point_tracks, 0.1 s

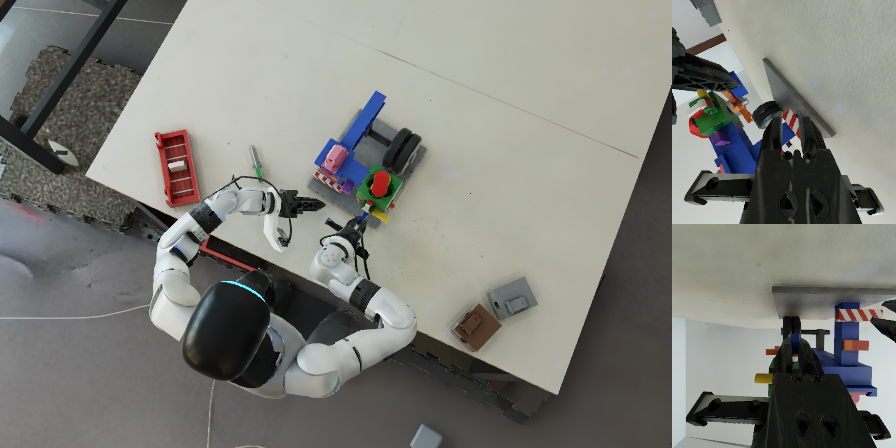R 55 -6 1353, 44 -54 72, -84 -53 11, 10. L -40 -45 1398, 86 1 51, -50 -11 86, 20. Camera 1398, 0 -23 -97
0: (337.4, 252.3, 1.266)
1: (366.7, 224.7, 1.351)
2: (355.3, 217.6, 1.354)
10: (270.2, 203.0, 1.338)
11: (314.3, 203.8, 1.415)
12: (322.6, 205.2, 1.381)

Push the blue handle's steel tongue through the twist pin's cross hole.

0: (339.1, 248.7, 1.267)
1: (367.1, 220.4, 1.351)
2: (359.5, 215.6, 1.354)
10: (270.2, 203.0, 1.338)
11: (314.2, 203.7, 1.416)
12: (322.6, 205.2, 1.381)
